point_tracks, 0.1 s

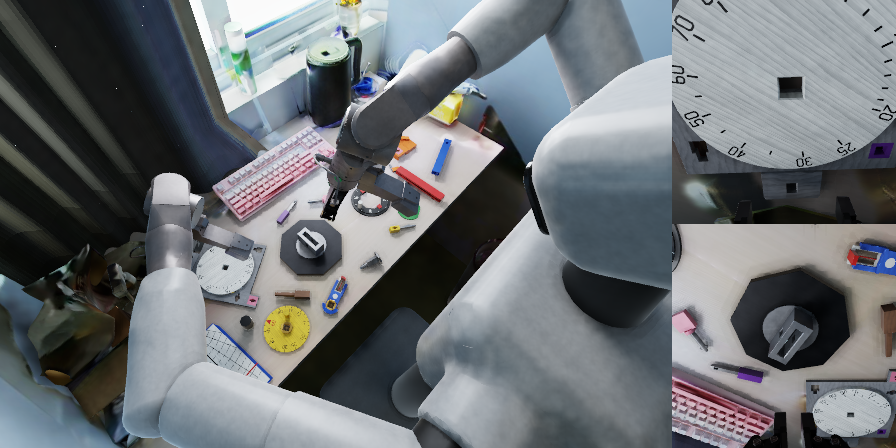R -20 -26 715, -26 38 89, -27 85 -45, 10. L -355 77 830, -27 45 85, -19 84 -51, 59. Camera 798, 0 -52 -85
0: (342.0, 183.8, 0.609)
1: (328.2, 205.7, 0.722)
2: (324.2, 217.6, 0.709)
10: (184.7, 234.3, 0.728)
11: (182.8, 270.4, 0.810)
12: (196.2, 241.4, 0.850)

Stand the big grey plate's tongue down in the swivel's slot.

0: (342.0, 183.9, 0.609)
1: (328.2, 205.9, 0.722)
2: (324.2, 217.5, 0.709)
10: (185.8, 236.7, 0.739)
11: (183.7, 272.3, 0.820)
12: (197.1, 243.5, 0.861)
